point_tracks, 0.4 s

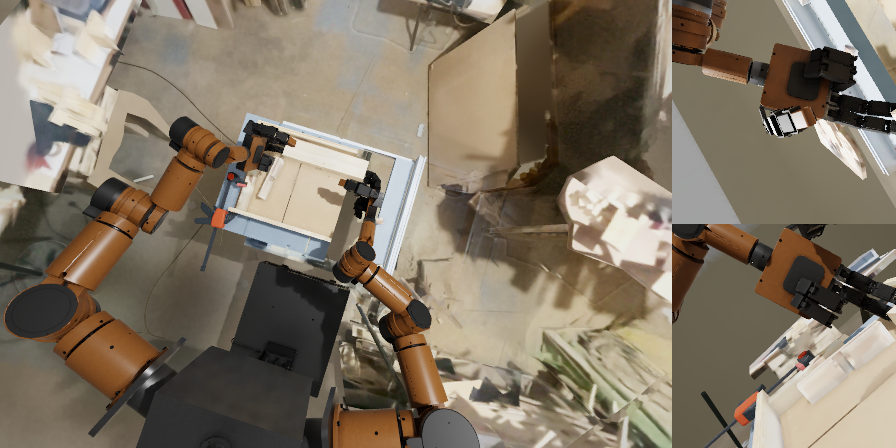R 39 -145 1030, -89 -46 5, -7 4 -100, 150, tips -94 -45 167, -189 -207 99, -165 -231 96, -37 -90 43, -19 -109 35. L -170 -272 1012, 99 15 4, -8 28 96, 151, tips -94 46 167, -188 207 98, -164 231 94, -37 91 42, -18 109 35. Camera 1154, 0 -7 -100
0: (374.6, 200.3, 1.024)
1: (347.0, 187.9, 1.115)
2: (345.4, 183.4, 0.945)
3: (-0.094, -0.045, 0.167)
4: (-0.189, -0.207, 0.099)
5: (-0.165, -0.231, 0.096)
6: (-0.037, -0.090, 0.043)
7: (-0.019, -0.109, 0.035)
10: (258.1, 145.8, 1.007)
11: (292.0, 162.3, 1.094)
12: (288.4, 137.7, 0.930)
13: (-0.094, 0.046, 0.167)
14: (-0.188, 0.207, 0.098)
15: (-0.164, 0.231, 0.094)
16: (-0.037, 0.091, 0.042)
17: (-0.018, 0.109, 0.035)

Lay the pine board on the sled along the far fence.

0: (377.2, 200.9, 1.023)
1: (349.5, 188.5, 1.113)
2: (348.2, 184.2, 0.944)
3: (-0.094, -0.046, 0.167)
4: (-0.188, -0.207, 0.103)
5: (-0.164, -0.231, 0.099)
6: (-0.038, -0.091, 0.042)
7: (-0.019, -0.109, 0.034)
10: (255.3, 145.0, 1.006)
11: (289.4, 161.8, 1.093)
12: (285.3, 137.0, 0.929)
14: (-0.187, 0.207, 0.101)
15: (-0.163, 0.231, 0.098)
